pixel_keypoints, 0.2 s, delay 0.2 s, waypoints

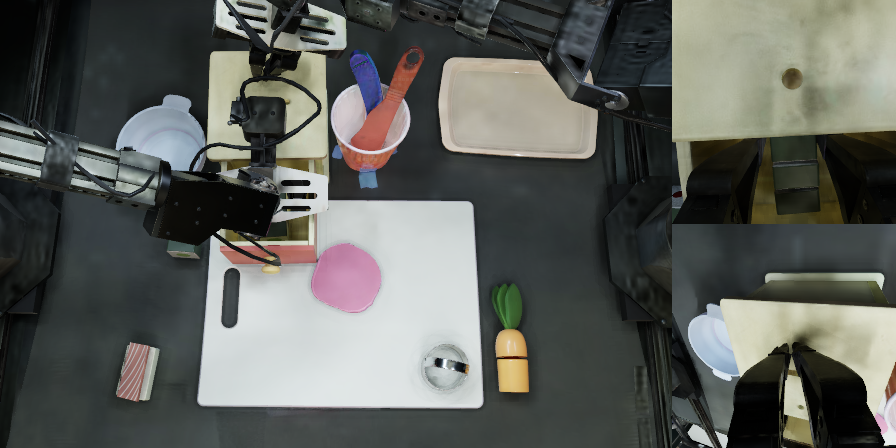R -93 -192 782, -32 26 91, 95 10 31, 0. L -88 -43 831, -2 -16 99, 100 0 2, 42. Camera 826, 0 -27 -96

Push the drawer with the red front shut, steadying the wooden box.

R453202517424280515438284514 L417485403456464417403464418
